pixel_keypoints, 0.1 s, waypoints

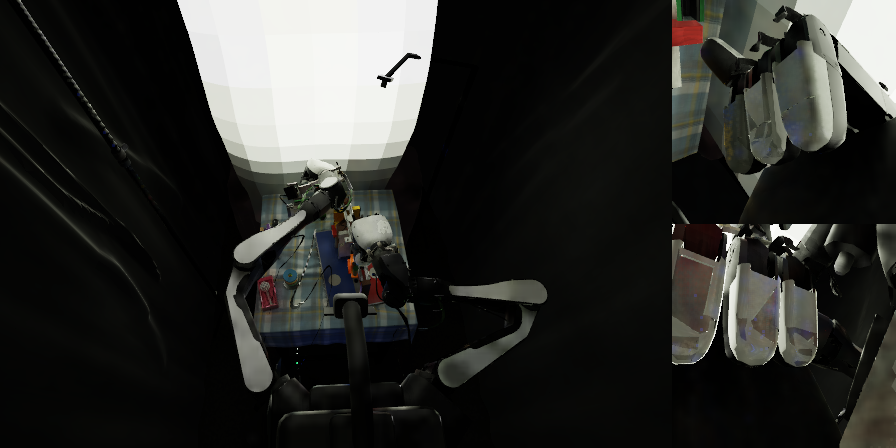R 57 63 1029, -61 27 74, 5 95 -30, 18, tips 41 96 69, 45 57 80, 26 79 3, 39 82 -12, 57 74 -22. L -62 -89 1242, 1 59 80, -17 -79 59, 38, tips 22 -104 81, 24 -45 87, 19 -76 14, 35 -76 4, 52 -75 -7. Camera 1162, 1 -52 -85

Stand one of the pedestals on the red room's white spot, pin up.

R566520540535531536535541541t500500500i500500500 L479421500480449502482472498t500501500i500499500
